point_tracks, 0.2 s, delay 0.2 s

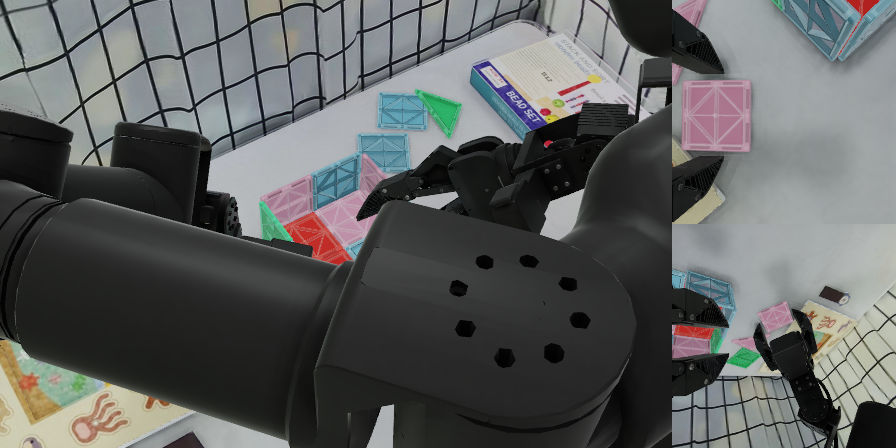R 40 -5 891, -81 32 49, -49 -84 -25, 29. L -148 138 1010, 1 63 77, -18 76 -62, 87. Camera 872, 0 -64 -77
0: (474.2, 180.6, 0.832)
1: (384.4, 238.7, 0.898)
2: (362.6, 200.2, 0.885)
10: (200.2, 280.8, 0.917)
11: (200.9, 377.5, 0.977)
12: (224.8, 302.3, 1.043)

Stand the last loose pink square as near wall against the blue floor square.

0: (474.1, 180.7, 0.832)
1: (384.6, 239.0, 0.898)
2: (362.4, 199.9, 0.885)
10: (201.0, 282.8, 0.920)
11: (203.3, 371.4, 0.986)
12: (222.6, 310.5, 1.039)
